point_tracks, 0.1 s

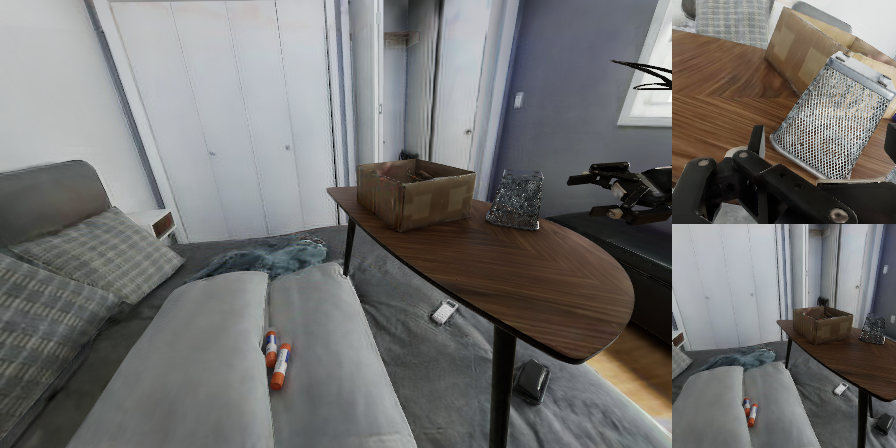R 485 -56 525, -95 10 28, 12 -74 66, 88. Camera 257, -4 -91 -41
0: (656.7, 187.6, 0.491)
1: (592.8, 215.2, 0.489)
2: (566.3, 178.9, 0.560)

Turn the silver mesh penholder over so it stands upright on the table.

0: (656.2, 196.8, 0.476)
1: (576.8, 201.4, 0.491)
2: (566.0, 182.0, 0.572)
